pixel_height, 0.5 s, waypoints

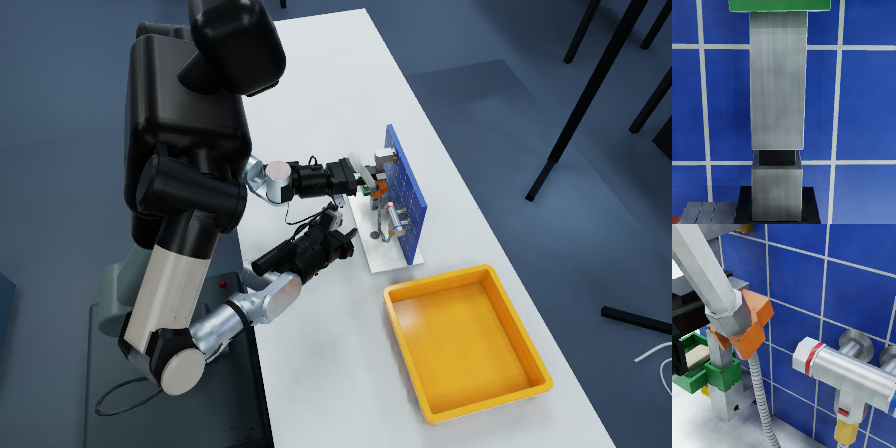R 21 896 638, 62 25 74, 77 0 -64, 32. L 85 930 841, 97 10 23, -23 -2 97, 28. Camera 1114, 0 81 59, 100 0 0

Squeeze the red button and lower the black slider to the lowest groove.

R345228218500500500501 L368179167501500500472
